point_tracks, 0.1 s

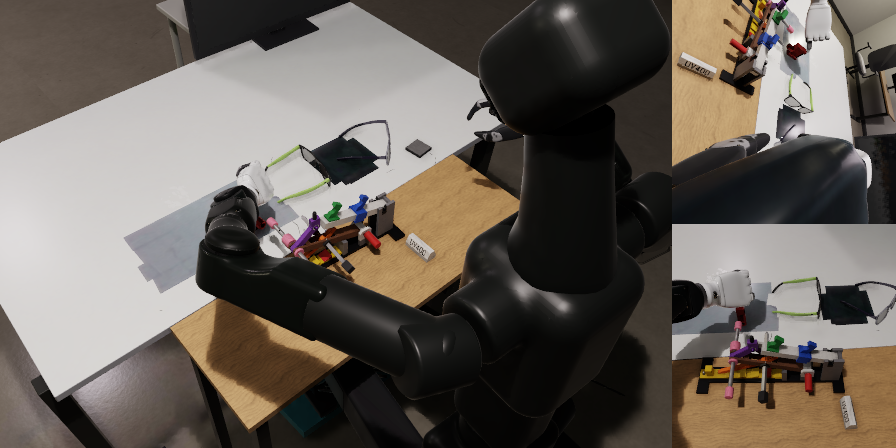R 278 -200 1300, -84 37 40, -48 -85 -21, 26, tips -31 85 170, -32 134 177, -33 99 117, -52 101 114, -69 103 109. L -199 -56 1373, -50 10 86, 70 -53 47, 35, tips -7 84 174, -7 139 185, 6 98 122, 25 101 123, 44 103 122. Camera 1054, 0 -68 -74
0: (529.1, 99.6, 1.252)
1: (477.5, 135.9, 1.305)
2: (467.7, 115.8, 1.296)
3: (-0.031, 0.085, 0.170)
4: (-0.032, 0.134, 0.177)
5: (-0.033, 0.099, 0.117)
6: (-0.052, 0.101, 0.114)
7: (-0.069, 0.103, 0.109)
10: (266.1, 189.5, 1.270)
11: (253.2, 191.3, 1.386)
12: (233.3, 204.4, 1.360)
13: (-0.007, 0.084, 0.174)
14: (-0.007, 0.139, 0.185)
15: (0.006, 0.098, 0.122)
16: (0.025, 0.101, 0.123)
17: (0.044, 0.103, 0.122)

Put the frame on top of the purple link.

0: (545.6, 99.5, 1.260)
1: (493.5, 136.8, 1.307)
2: (483.1, 113.6, 1.300)
4: (-0.032, 0.133, 0.176)
10: (266.1, 189.5, 1.270)
11: (254.1, 190.8, 1.387)
12: (232.5, 205.0, 1.359)
13: (-0.007, 0.085, 0.174)
14: (-0.007, 0.138, 0.185)
